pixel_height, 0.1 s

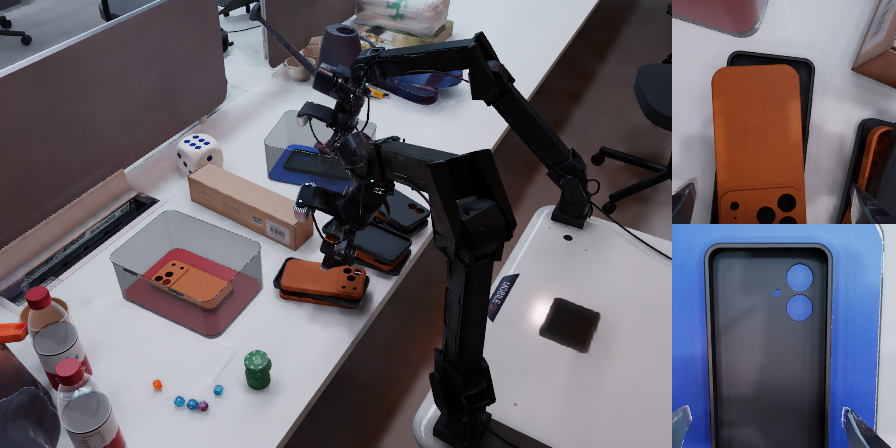R -12 807 1241, -31 95 10, 30 0 95, 87. L -5 753 850, -42 90 14, 22 -5 97, 87. Camera 853, 0 63 77, 100 0 0

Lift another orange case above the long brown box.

R330155045499500499501 L330254087496494507501
